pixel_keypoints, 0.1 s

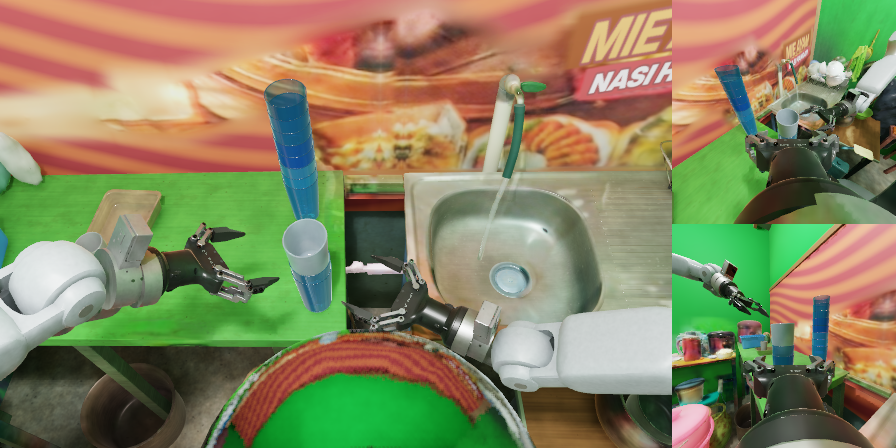R 35 93 893, -86 -39 33, 51 -72 47, 101. L -116 49 807, 69 -8 72, 58 65 -49, 101. Camera 936, -6 -58 -82

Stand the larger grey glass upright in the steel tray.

R583631499501628498536544501 L358563500448589499406508501
